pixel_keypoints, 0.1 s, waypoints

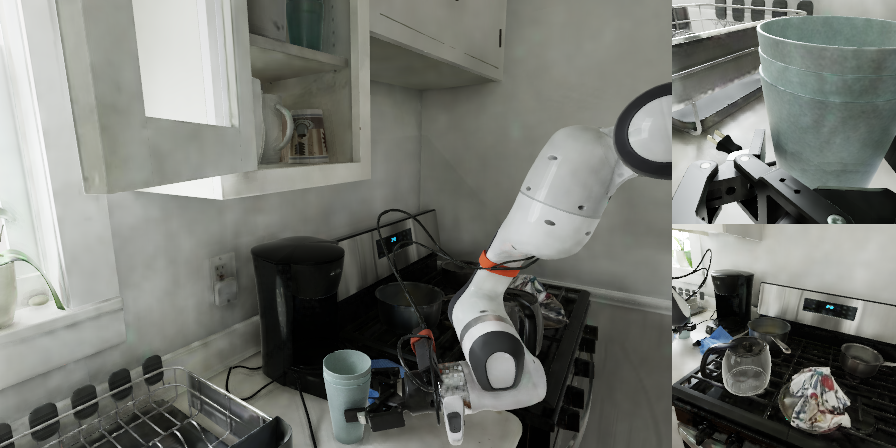R 20 332 722, -97 18 15, 12 -19 98, 87. Camera 538, -2 -98 -19

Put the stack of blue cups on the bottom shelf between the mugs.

R566753508500795509506741507
